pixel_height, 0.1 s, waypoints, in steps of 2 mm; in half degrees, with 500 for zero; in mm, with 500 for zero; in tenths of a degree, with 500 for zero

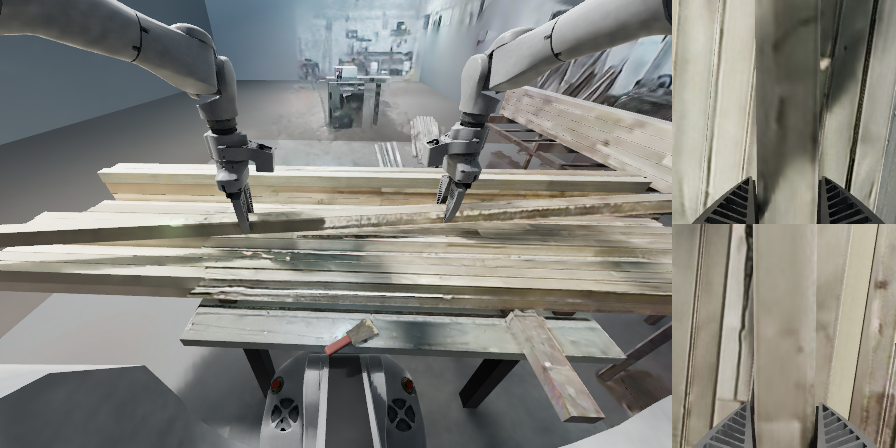R 305 386 579, 0 100 0, -8 0 100, 42. L -235 389 537, 0 100 -1, 8 -1 -100, 41. Base. Camera 1377, 0 59 81, 100 0 0

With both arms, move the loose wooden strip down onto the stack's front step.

R449218497500498500458 L247224495500504500459 B499500500
